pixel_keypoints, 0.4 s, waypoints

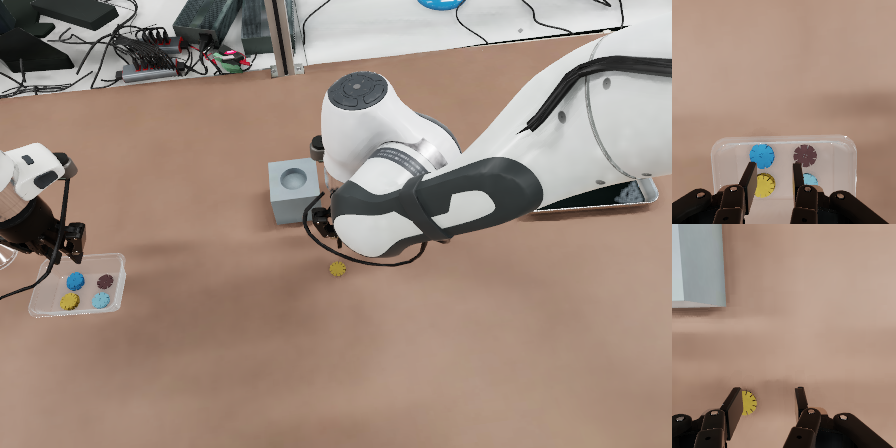R 32 25 852, 2 51 86, 99 -11 4, 49. L -459 54 827, 3 50 87, 100 -3 -2, 33. Camera 799, -4 -52 -85

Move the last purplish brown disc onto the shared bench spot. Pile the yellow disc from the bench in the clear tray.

R612416515579482511620475512 L296485480346541480304543480
